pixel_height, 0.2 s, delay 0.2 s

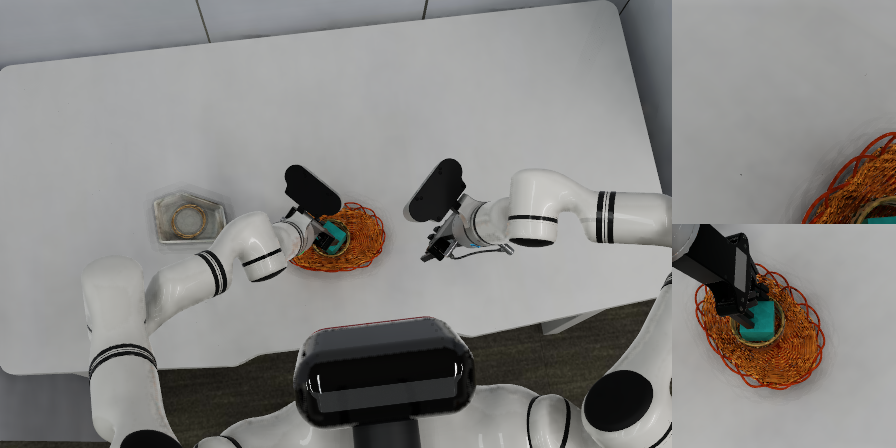R 157 1203 315, -22 96 17, 60 -1 80, 8. L -34 1319 364, 21 91 37, 79 6 -61, 3. Camera 1366, 0 96 27, 100 0 0

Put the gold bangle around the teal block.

R438235163500500500499 L316224044496499494497
